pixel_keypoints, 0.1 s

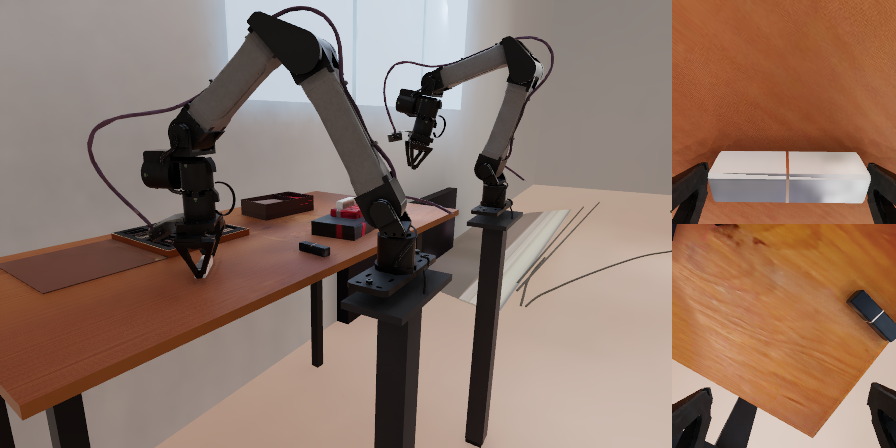R 236 -186 1298, -24 94 24, 5 -24 97, 89. L -253 74 808, 0 97 24, -11 -24 96, 89. Camera 287, 0 -97 -24

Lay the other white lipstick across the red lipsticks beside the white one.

R587352500578413496574408503 L364466500374545497363571504
